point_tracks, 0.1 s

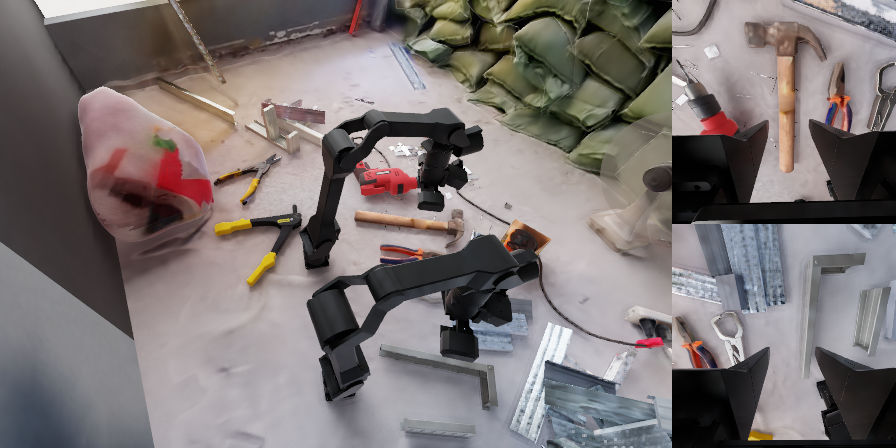R 231 203 708, -1 61 79, -21 77 -60, 52. L 243 -67 945, 0 61 79, -15 78 -60, 47. Camera 825, 0 -61 -79
0: (466.0, 296.8, 0.613)
1: (448.5, 306.6, 0.729)
2: (448.1, 340.0, 0.686)
10: (434.3, 167.2, 0.850)
11: (424.5, 208.9, 0.925)
12: (424.5, 190.8, 0.965)

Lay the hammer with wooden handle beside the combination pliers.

done
